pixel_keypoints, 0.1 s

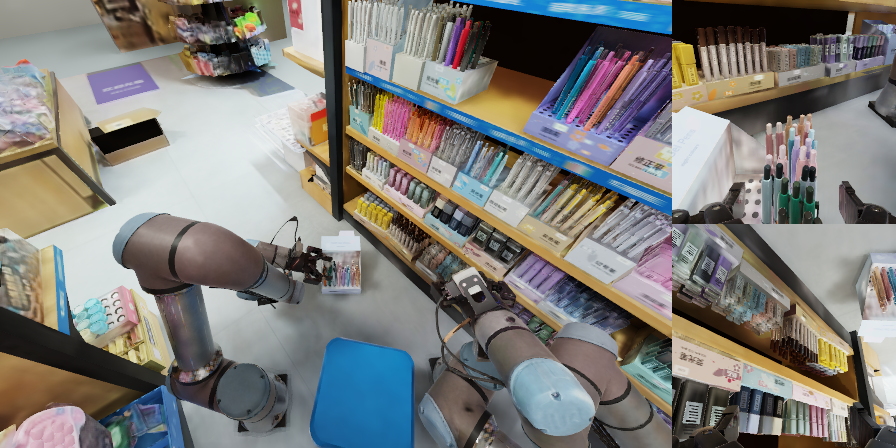R 286 120 605, 6 -33 94, -100 3 7, 88. L -19 168 962, 90 27 33, 1 75 -66, 76. Camera 966, -3 -65 -76

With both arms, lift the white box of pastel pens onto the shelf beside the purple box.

R645625500647576500596577500 L463559506495587495495550503
